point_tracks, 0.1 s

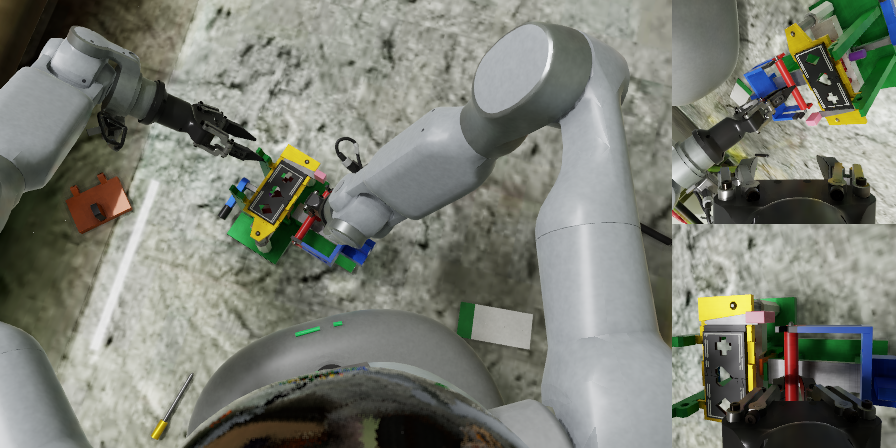R -40 -15 1160, -28 3 96, 79 57 21, 16. L -139 -129 1018, 79 30 53, -28 -60 75, 66. Camera 1261, 0 -24 -97
0: (332.2, 213.3, 1.044)
1: (307.8, 210.7, 1.156)
2: (322.6, 221.4, 1.163)
10: (188.6, 119.4, 0.954)
11: (249.5, 135.1, 1.050)
12: (258.5, 160.7, 0.986)

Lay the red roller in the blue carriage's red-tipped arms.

0: (332.6, 213.0, 1.046)
1: (311.4, 213.5, 1.159)
2: (319.7, 219.4, 1.163)
10: (188.6, 119.2, 0.954)
11: (249.6, 134.9, 1.050)
12: (258.5, 160.4, 0.986)
